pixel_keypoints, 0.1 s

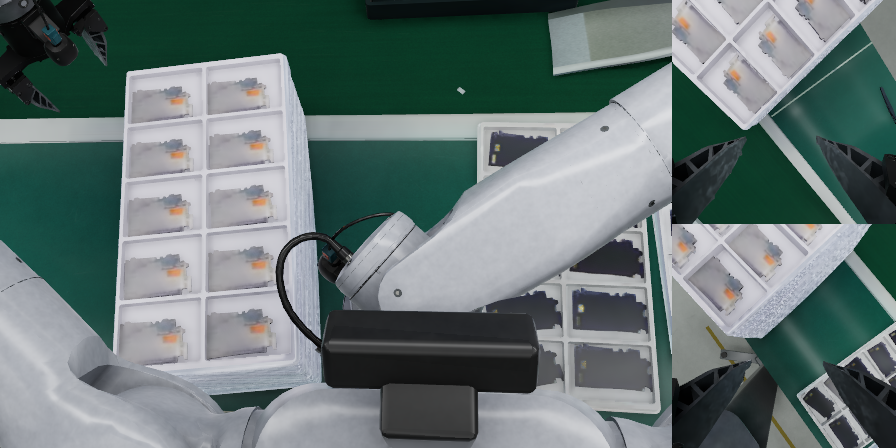R 33 99 817, -9 20 98, 66 -73 21, 82. L -328 -180 949, 18 41 89, -65 73 -21, 82. Camera 1002, -11 -36 -93

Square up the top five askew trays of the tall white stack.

R552621501504690500565581502 L185197497207333497267246498
